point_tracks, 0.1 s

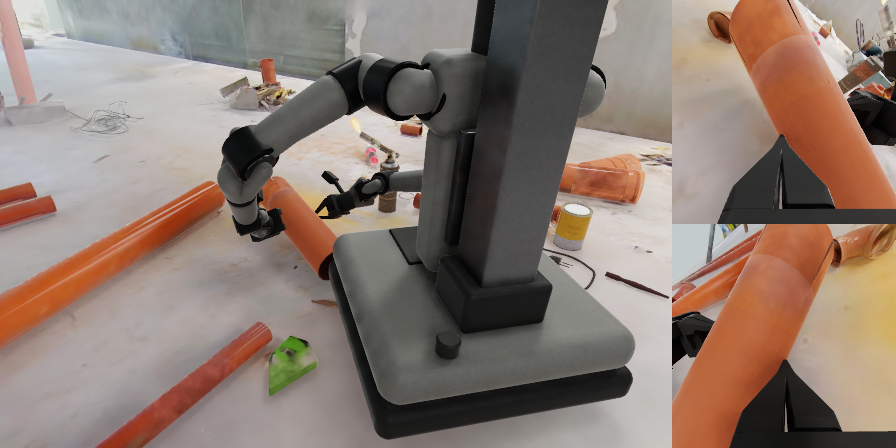R -62 -26 1365, -85 38 36, 37 -6 93, 0. L -170 3 1305, 29 0 96, 90 -35 -27, 0. Camera 739, -1 -87 -49
0: (349.5, 200.3, 1.322)
1: (314.3, 215.8, 1.356)
2: (317.0, 215.5, 1.375)
10: (259.8, 225.1, 1.190)
11: (281.2, 223.9, 1.302)
12: (275.3, 226.3, 1.308)

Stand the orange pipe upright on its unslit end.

0: (350.7, 186.0, 1.294)
1: (312.5, 198.8, 1.317)
2: (314.6, 198.8, 1.337)
10: (263.5, 208.5, 1.178)
11: (289.5, 204.5, 1.283)
12: (283.9, 206.5, 1.291)
